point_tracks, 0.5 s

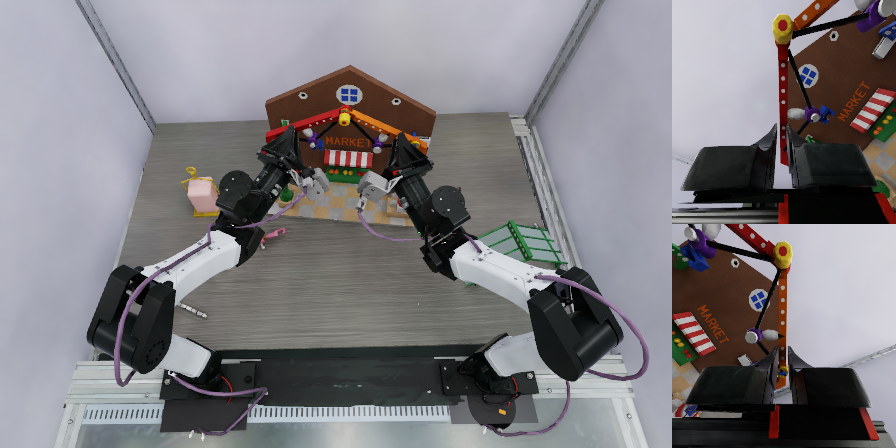R 124 -166 834, -45 -87 21, 43 -41 -80, 12. L -86 -184 848, 56 -81 18, 47 49 73, 12. Camera 966, -2 -50 -87
0: (427.5, 192.3, 0.809)
1: (393.6, 145.5, 0.847)
2: (402.4, 136.4, 0.821)
10: (258.7, 180.1, 0.827)
11: (297.7, 138.5, 0.860)
12: (289.2, 128.3, 0.837)

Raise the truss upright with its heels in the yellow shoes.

0: (426.5, 187.7, 0.823)
1: (394.6, 140.0, 0.854)
2: (400.1, 134.3, 0.838)
10: (260.8, 175.2, 0.839)
11: (298.1, 132.5, 0.867)
12: (292.7, 126.2, 0.853)
